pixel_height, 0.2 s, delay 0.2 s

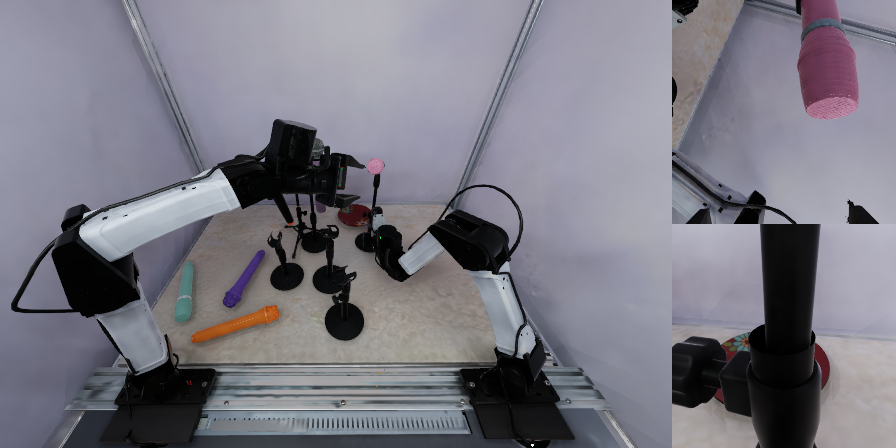R 132 569 659, -15 12 98, 99 -2 15, 14. L 48 272 470, 79 33 51, 13 -91 39, 62. Camera 662, 0 65 76, 100 0 0

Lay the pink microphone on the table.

R372231099502500501486 L357182389500500500501
